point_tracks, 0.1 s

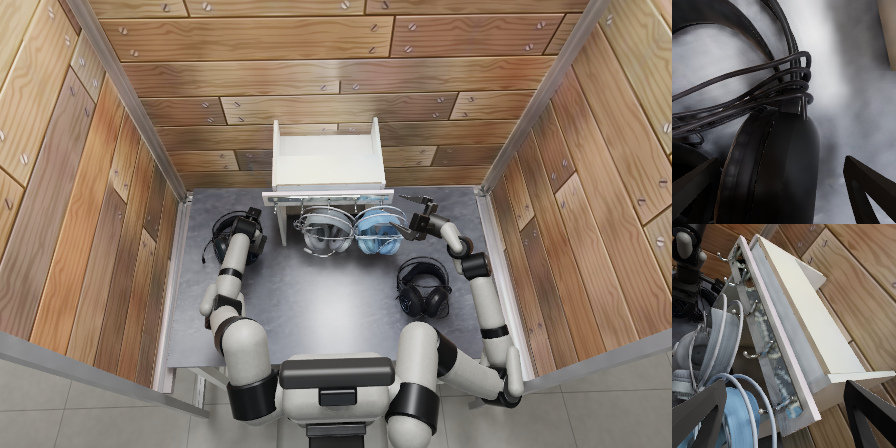R 168 -37 1113, -83 -37 42, 32 -93 -18, 74. L -304 71 1453, -2 25 97, 96 28 -5, 79. Camera 1394, 2 -48 -88
0: (439.6, 226.9, 1.063)
1: (392.2, 226.4, 1.122)
2: (404.2, 194.0, 1.105)
10: (243.4, 236.5, 1.337)
11: (263.3, 247.9, 1.451)
12: (236.7, 240.2, 1.456)

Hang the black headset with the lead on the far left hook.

0: (439.6, 226.9, 1.063)
1: (392.1, 226.6, 1.122)
2: (404.2, 194.0, 1.105)
10: (243.5, 236.3, 1.347)
11: (263.5, 247.5, 1.461)
12: (236.7, 239.7, 1.466)
